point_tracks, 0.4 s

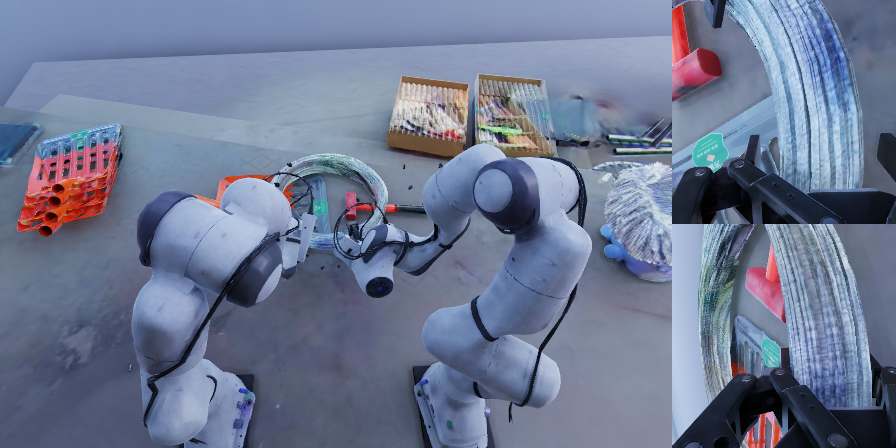R 49 31 1230, -17 -37 91, 16 90 40, 52. L -83 55 1219, 48 17 86, -26 96 -4, 88. Camera 1093, -2 -56 -83
0: (359.3, 249.4, 1.121)
1: (349.5, 223.4, 1.216)
2: (352.7, 243.2, 1.245)
10: (288.5, 235.9, 1.116)
11: (305.9, 257.3, 1.217)
12: (314.9, 225.1, 1.221)

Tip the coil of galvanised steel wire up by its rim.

0: (358.7, 247.5, 1.120)
1: (349.7, 226.4, 1.221)
2: (351.1, 235.6, 1.235)
10: (288.2, 245.7, 1.116)
11: (310.5, 252.0, 1.228)
12: (315.5, 224.7, 1.200)
